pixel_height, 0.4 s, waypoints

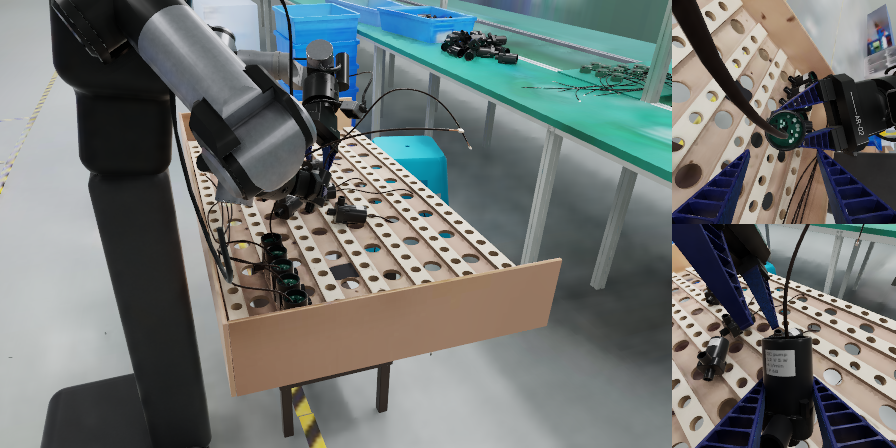R -44 500 1069, 43 43 79, 88 -1 -48, 43. L -40 463 1123, 3 56 -83, -52 -70 -49, 69. Camera 666, 0 48 88, 100 0 0

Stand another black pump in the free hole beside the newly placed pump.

R314190163499500501457 L318179182501502498501
